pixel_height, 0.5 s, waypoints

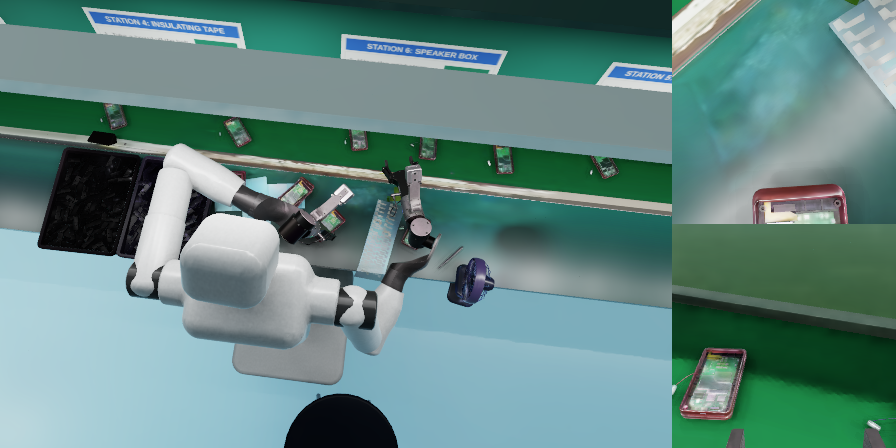R 189 1234 485, -15 28 95, 99 0 16, 71. L -43 1287 293, 26 94 22, 67 -1 -74, 58. Camera 1336, -1 97 23, 100 1 0

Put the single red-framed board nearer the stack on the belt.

L327184050501475500460
